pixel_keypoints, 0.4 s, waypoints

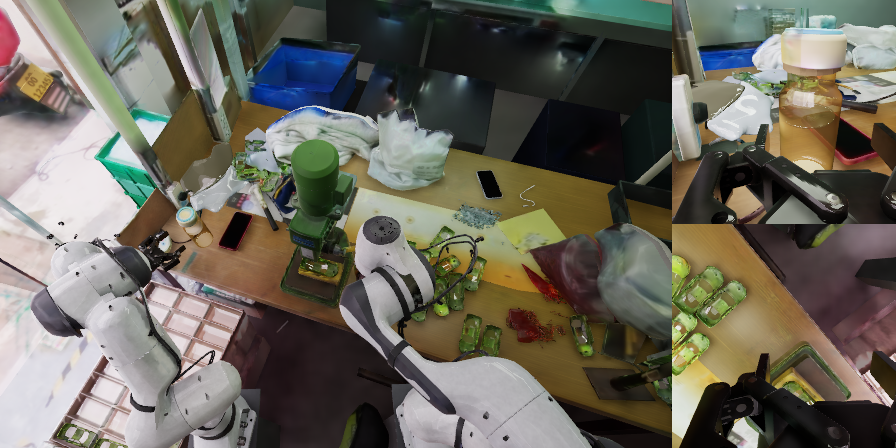R 84 187 953, 1 52 85, -85 46 -27, 88. L -562 55 1305, 61 -62 49, 79 52 -33, 88. Camera 1263, -1 -52 -86

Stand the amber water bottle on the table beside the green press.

R536580500550591501514625499 L335533536372513535352490534
